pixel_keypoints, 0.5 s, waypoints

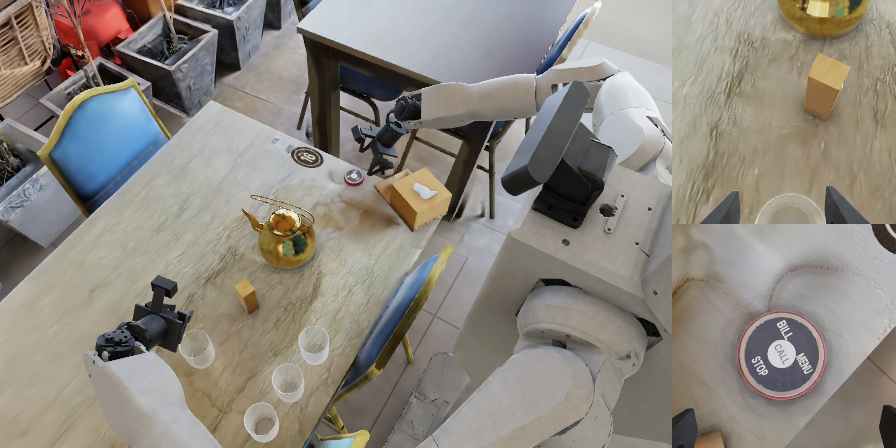R 90 -183 1526, -51 56 65, -22 -82 53, 85. L -324 184 1091, 27 -19 94, 93 32 -20, 39. Camera 1236, -1 -56 -83

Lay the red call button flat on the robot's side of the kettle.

R553365500535428498525384501 L314667506363641504337625506
